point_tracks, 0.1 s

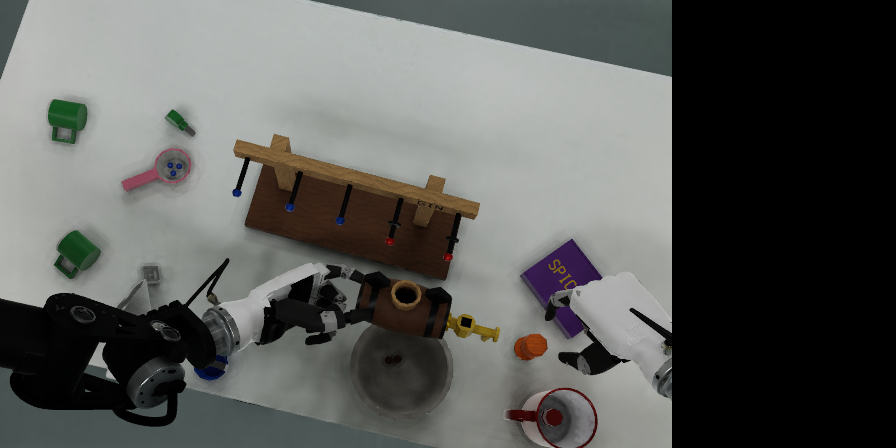R 258 134 911, -67 39 63, -28 -92 27, 39, tips -57 130 163, -65 188 181, -59 123 127, -78 125 114, -99 131 105. L 33 87 874, 98 1 -22, 21 -43 88, 50, tips 5 110 197, 4 192 200, 20 129 150, 41 136 144, 62 141 138. Camera 1002, 0 -24 -97
0: (653.2, 306.0, 0.835)
1: (566.4, 363.3, 0.903)
2: (548.7, 314.9, 0.919)
3: (-0.057, 0.130, 0.163)
4: (-0.065, 0.188, 0.181)
5: (-0.059, 0.123, 0.127)
6: (-0.078, 0.125, 0.114)
7: (-0.099, 0.131, 0.105)
10: (263.1, 298.5, 0.900)
11: (371.0, 286.4, 0.905)
12: (360.2, 319.1, 0.843)
13: (0.005, 0.110, 0.197)
14: (0.004, 0.192, 0.200)
15: (0.020, 0.129, 0.150)
16: (0.041, 0.136, 0.144)
17: (0.062, 0.141, 0.138)

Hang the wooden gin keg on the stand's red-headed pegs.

0: (653.2, 306.1, 0.835)
1: (567.4, 366.1, 0.902)
2: (547.8, 312.3, 0.920)
10: (268.7, 280.7, 0.920)
11: (370.7, 282.5, 0.901)
12: (367.3, 294.4, 0.885)
13: (0.005, 0.109, 0.197)
